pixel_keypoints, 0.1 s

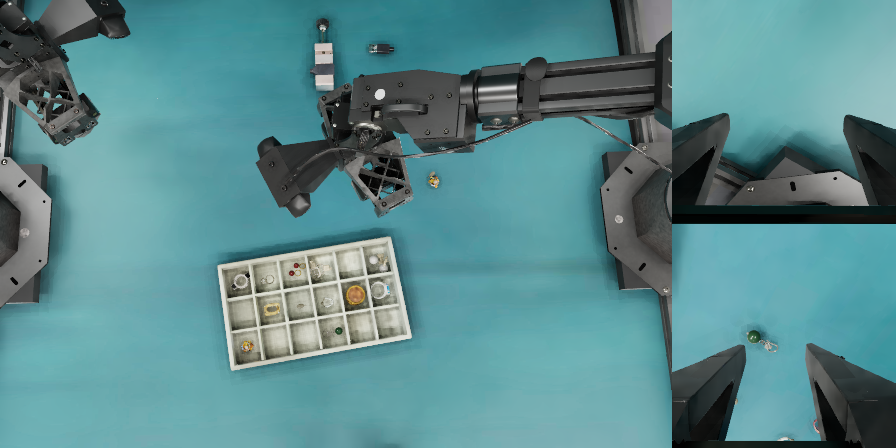R 34 -71 758, 1 20 98, -47 -86 18, 31. L -328 -143 727, -1 21 98, 61 78 -16, 63. Camera 794, 0 -20 -98

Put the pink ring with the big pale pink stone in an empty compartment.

R546344518552423514530370516 L185257500254367499216287500
